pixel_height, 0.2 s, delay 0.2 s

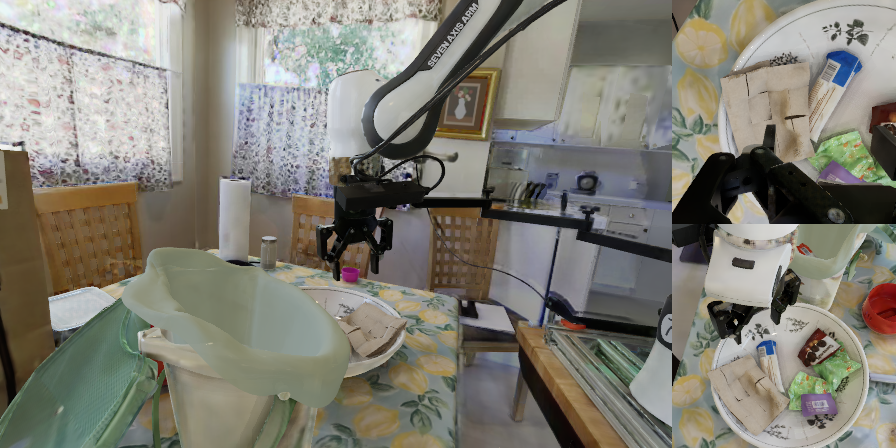R 56 223 617, 12 99 4, -93 12 -35, 74. Camera 408, 2 21 98, 100 -8 0

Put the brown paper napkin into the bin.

R359298127500495499499
